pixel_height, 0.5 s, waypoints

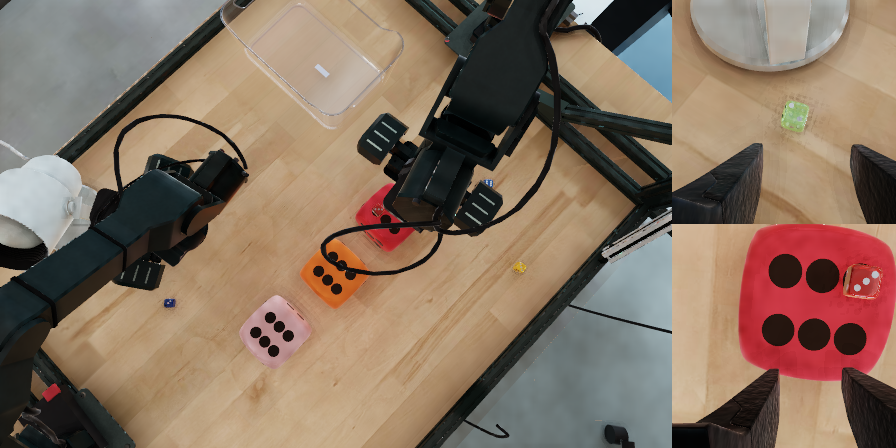R 107 592 132, -12 98 -15, -79 0 61, 26. L -305 656 104, -65 74 16, 24 0 97, 37. Camera 705, 0 99 15, 100 0 0

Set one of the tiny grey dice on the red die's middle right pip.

R499170062502432499508 L140220049500500500499
